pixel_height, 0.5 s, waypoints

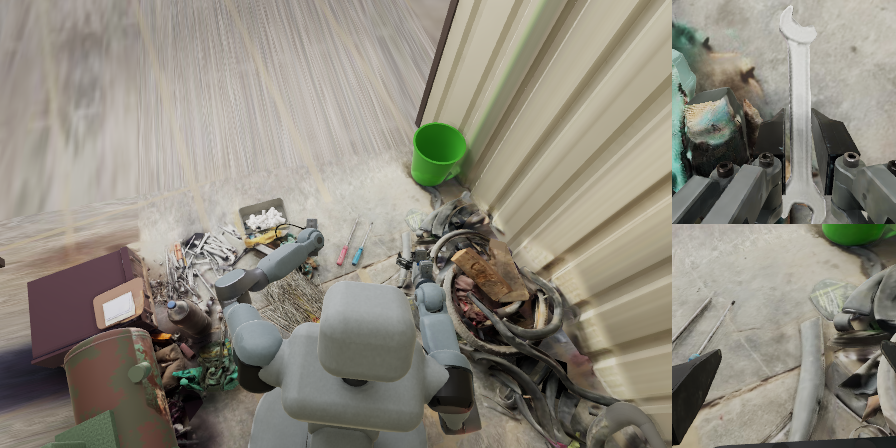R 340 1392 635, -1 57 82, 100 -2 3, 101. L -61 1531 730, 0 92 40, 100 0 -1, 16. Camera 1625, 2 88 48, 100 -2 0

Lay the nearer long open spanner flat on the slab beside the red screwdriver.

L327245054499522500484
